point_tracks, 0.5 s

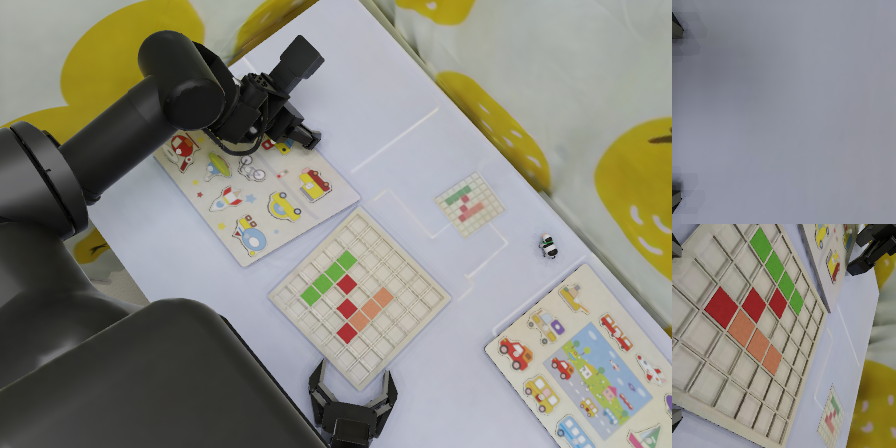R 32 230 791, 15 -75 64, 99 17 -3, 95. L -69 -191 878, 33 -13 94, 68 72 -14, 95. Camera 831, 0 -18 -98
0: (345.7, 441.2, 0.714)
1: (321.0, 358.6, 0.793)
2: (390.5, 371.0, 0.789)
10: (267.9, 112.8, 0.765)
11: (319.5, 140.8, 0.870)
12: (277.3, 97.0, 0.886)

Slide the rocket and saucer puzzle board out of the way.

0: (345.7, 441.2, 0.714)
1: (321.3, 358.7, 0.793)
2: (390.2, 371.0, 0.789)
10: (206.2, 149.1, 0.757)
11: (266.4, 171.0, 0.861)
12: (224.0, 127.0, 0.876)
